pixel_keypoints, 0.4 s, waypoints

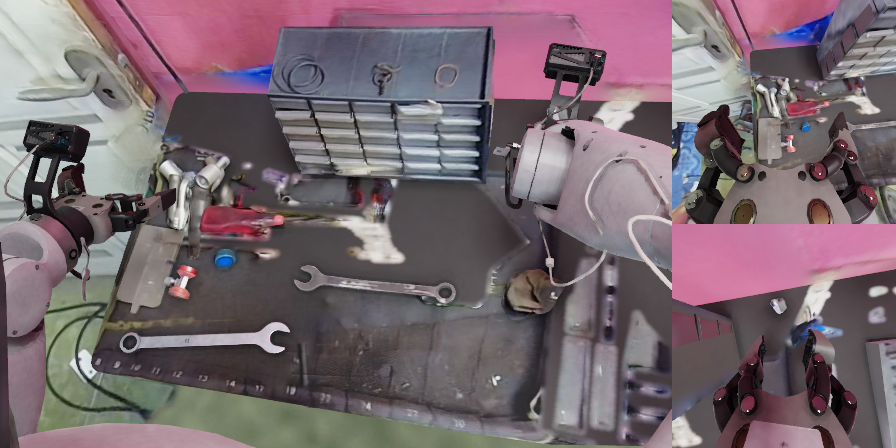R 326 -131 890, 33 -31 89, 94 22 -27, 54. L -269 -50 824, 31 -47 82, 95 14 -28, 121. Camera 871, -18 -41 -89

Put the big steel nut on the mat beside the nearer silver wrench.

R724371566691330553746334556
